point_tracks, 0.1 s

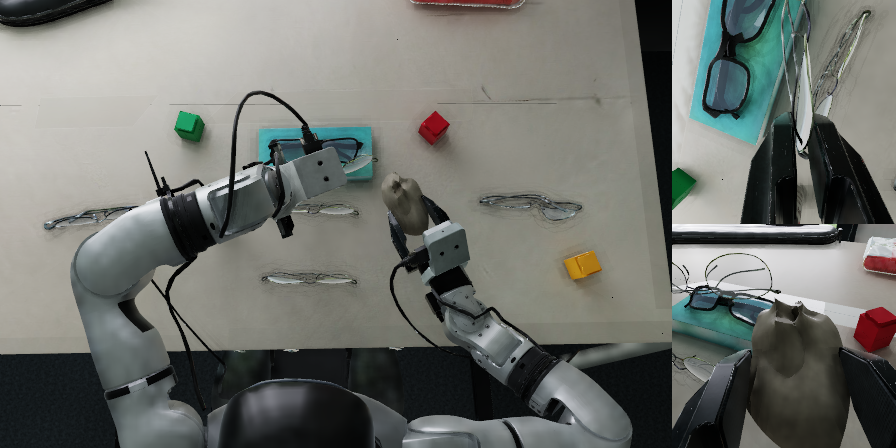R 102 -19 780, -41 -83 38, 91 -41 10, 48. L -53 -51 777, 23 -13 96, 36 93 4, 7. Camera 861, 1 -18 -98
0: (451.8, 285.4, 0.734)
1: (387.4, 220.4, 0.776)
2: (431.4, 200.4, 0.783)
10: (267.5, 193.8, 0.661)
11: (301.4, 196.3, 0.778)
12: (294.4, 178.2, 0.777)

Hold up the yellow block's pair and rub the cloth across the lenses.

0: (459.0, 286.9, 0.758)
1: (397.6, 225.9, 0.809)
2: (435.9, 208.0, 0.814)
10: (258.2, 207.2, 0.665)
11: (293.7, 207.4, 0.781)
12: (289.9, 193.5, 0.780)
